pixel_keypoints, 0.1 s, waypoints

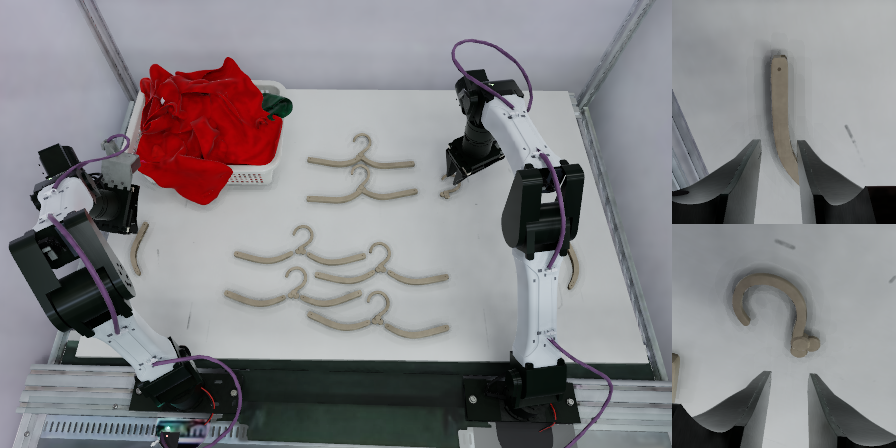R 267 -106 1070, 13 41 90, 39 81 -43, 24. L -435 2 1018, 12 3 99, 98 19 -12, 25. Camera 947, -1 -48 -87

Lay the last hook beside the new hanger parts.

R628382504620419502628438503 L260499501304505501286499500
